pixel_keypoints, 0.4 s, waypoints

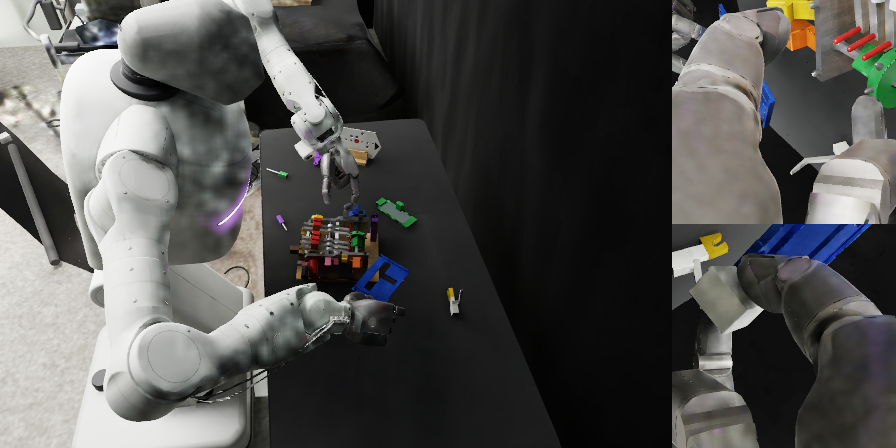R 101 181 1076, 24 8 97, -86 -45 25, 13, tips -42 -84 194, -41 -105 195, -24 -78 97, -5 -82 91, 16 -87 80. L 0 -55 1261, -26 96 -5, 78 24 58, 48, tips -50 67 199, -48 124 199, -25 77 99, -5 79 94, 14 83 85. Camera 1058, 0 -69 -73

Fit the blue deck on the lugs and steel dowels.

R541598512548595516539590511t500500500l500500500 L520390504519463513494452514t500500500i500499500
